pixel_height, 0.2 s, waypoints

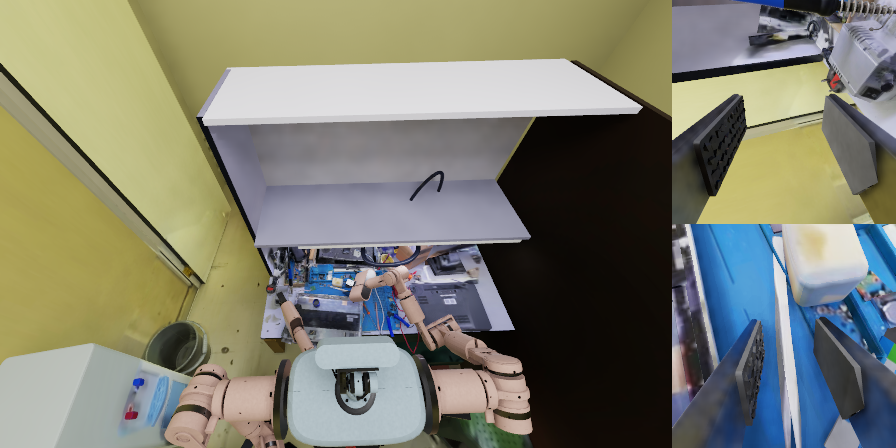R 38 1221 552, -52 82 23, 34 -4 94, 32. L -259 1085 448, -52 28 81, 6 96 -29, 50. Camera 1241, -1 78 63, 100 1 0

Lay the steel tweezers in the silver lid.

R347290017500500500494 L281299156
